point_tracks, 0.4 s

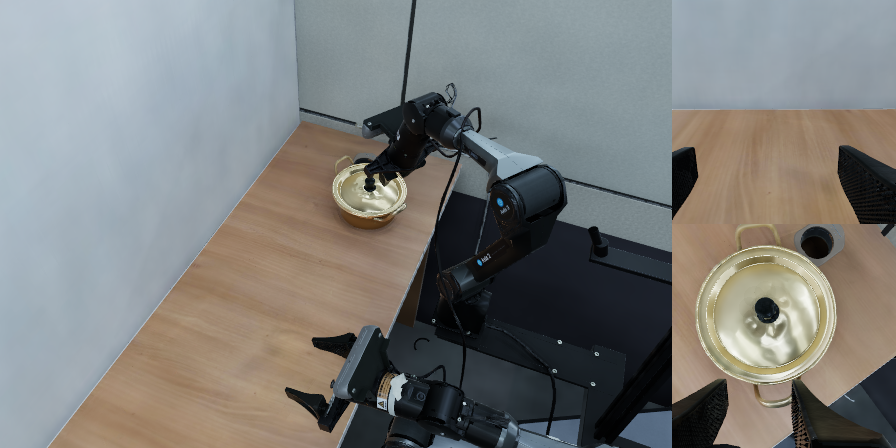R 117 -101 1217, -17 41 90, 86 -37 34, 43. L -46 227 940, -89 -16 43, 42 -68 60, 91. Camera 1007, 1 -67 -74
0: (409.3, 143.7, 1.110)
1: (379.9, 180.0, 1.207)
2: (405.5, 169.4, 1.228)
10: (376.5, 388.8, 0.888)
11: (322.2, 339.4, 0.973)
12: (290.8, 397.7, 0.906)

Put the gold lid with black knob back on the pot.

0: (408.6, 145.4, 1.110)
1: (379.6, 182.8, 1.206)
2: (405.7, 172.0, 1.228)
10: (376.5, 388.8, 0.888)
11: (322.2, 339.3, 0.973)
12: (290.8, 397.6, 0.906)
